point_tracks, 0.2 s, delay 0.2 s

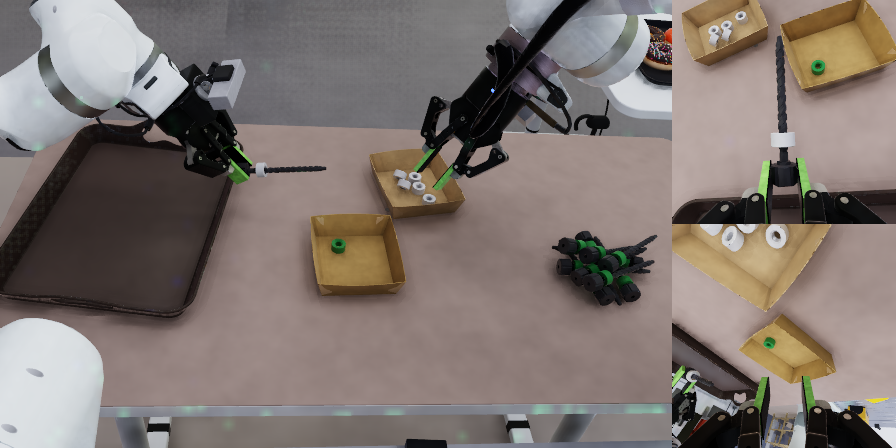R 139 -73 944, -57 72 39, 68 68 -26, 34. L -145 -84 986, 56 58 60, -11 76 -64, 26. Camera 709, 8 -73 -67
0: (487.7, 107.2, 0.897)
1: (418.9, 160.9, 0.951)
2: (446.1, 185.8, 0.937)
10: (183.8, 114.3, 0.914)
11: (236.2, 179.3, 0.972)
12: (242.3, 157.8, 1.001)

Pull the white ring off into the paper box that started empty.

0: (453.6, 99.2, 0.898)
1: (385.6, 152.3, 0.950)
2: (412.3, 177.2, 0.939)
10: (195.0, 124.3, 0.912)
11: (255.8, 175.8, 0.976)
12: (254.8, 167.6, 0.991)
